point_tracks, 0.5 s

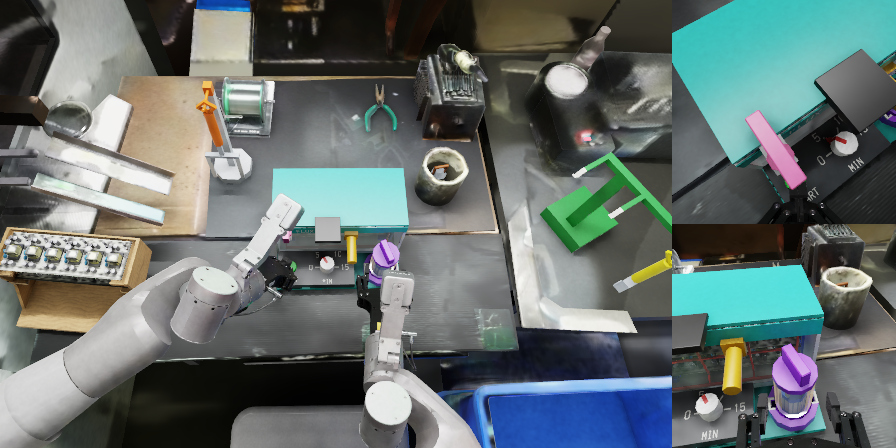R 85 93 804, 9 -65 76, 99 11 -2, 56. L -91 73 832, 31 -13 94, 84 51 -20, 0. Camera 865, 3 -41 -91
0: (384.6, 334.4, 0.713)
1: (363.2, 274.9, 0.805)
2: (406.8, 279.7, 0.803)
10: (253.8, 280.5, 0.719)
11: (289.9, 267.1, 0.830)
12: (280.9, 261.3, 0.834)

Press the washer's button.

0: (385.2, 335.6, 0.714)
1: (364.1, 276.2, 0.806)
2: (407.4, 281.0, 0.804)
10: (243.1, 283.6, 0.682)
11: (291.9, 274.9, 0.789)
12: (263.6, 256.5, 0.801)
